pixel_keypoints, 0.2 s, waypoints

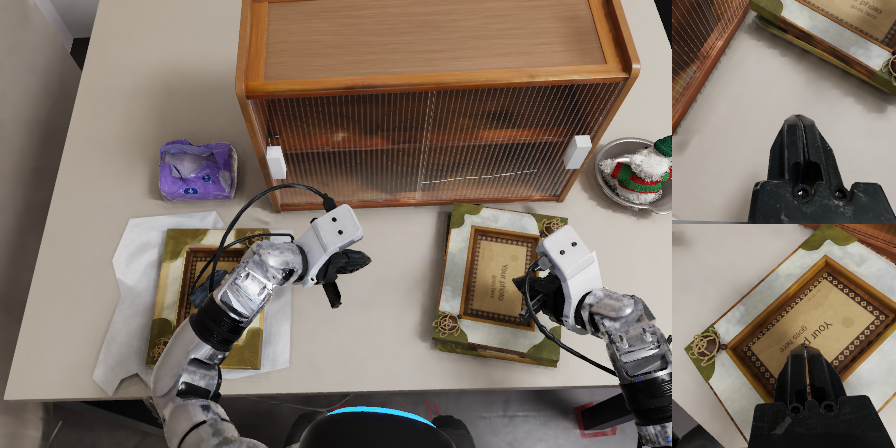R 258 83 811, -42 -17 89, 78 -56 26, 0. L 41 53 836, 77 1 64, 36 81 -46, 0. Camera 860, -6 -45 -89

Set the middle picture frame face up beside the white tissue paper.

R785629492709593495719580495 L488551503557559499552542499
